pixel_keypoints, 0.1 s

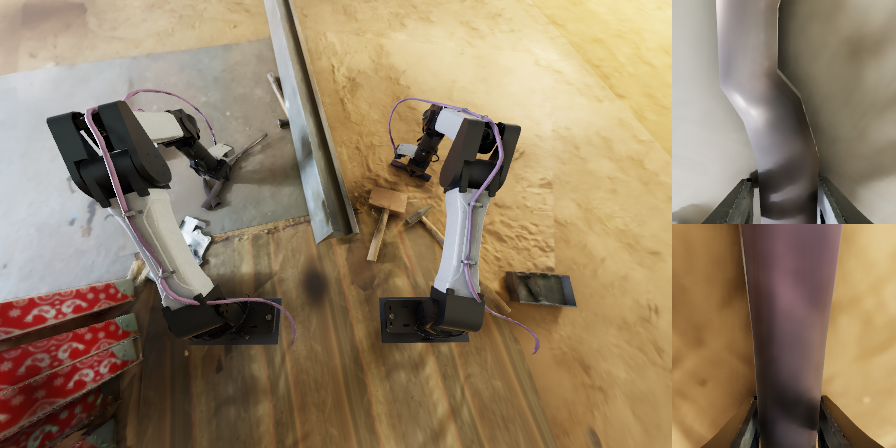R 302 -204 772, 3 36 93, 51 -81 30, 27. L -413 -169 723, -1 28 96, 93 35 -9, 30. Camera 655, 2 -31 -95

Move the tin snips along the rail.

R590384474577422483578416473 L364397479387429484383427481
